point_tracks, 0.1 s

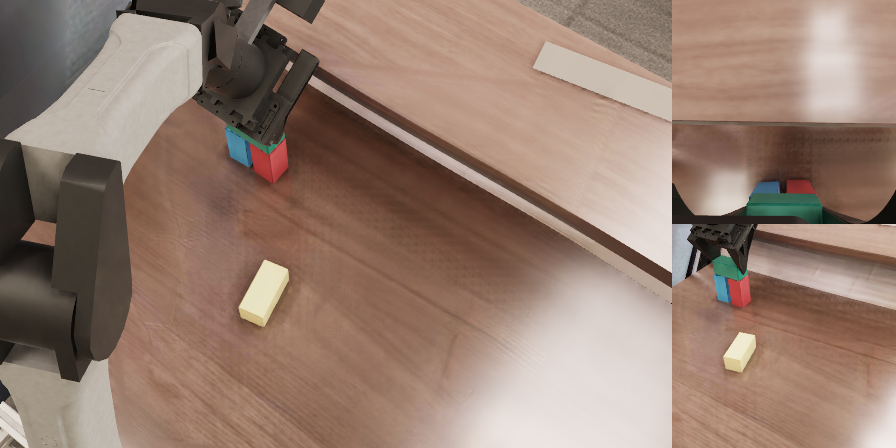R -90 -110 903, 30 3 95, 80 53 -27, 57. Camera 834, 0 -46 -89
0: (201.8, 103.6, 0.788)
1: (224.9, 104.8, 0.913)
2: (280.2, 140.6, 0.892)

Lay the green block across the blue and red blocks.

0: (203.3, 105.7, 0.790)
1: (220.2, 103.7, 0.918)
2: (287.4, 147.2, 0.892)
